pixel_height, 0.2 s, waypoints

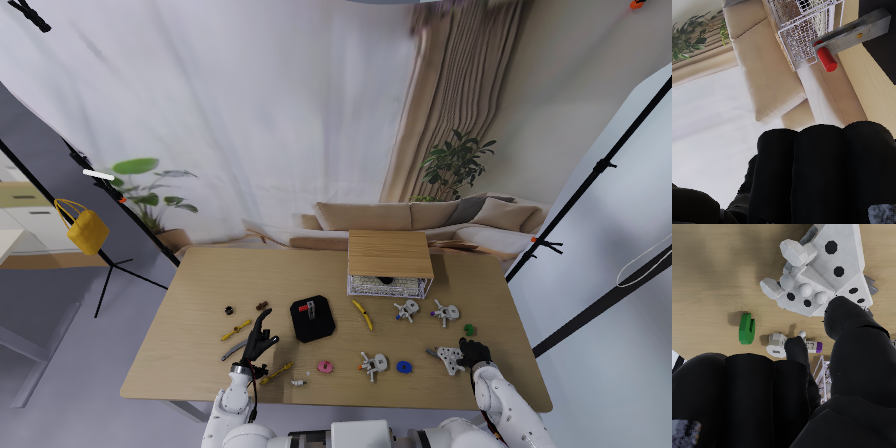R 480 1147 392, -38 89 24, -53 0 -85, 31, tips -3 -124 209, 9 -160 201, -20 -127 106, -7 -125 94, 13 -116 90. L -194 1065 452, 89 -28 37, -34 16 93, 92, tips -61 96 205, -43 219 206, -19 130 105, -5 128 94, 12 123 87. Camera 1270, 1 74 67, 100 -1 0

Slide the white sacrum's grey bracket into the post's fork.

R462357114500500500501 L277330205500500500500
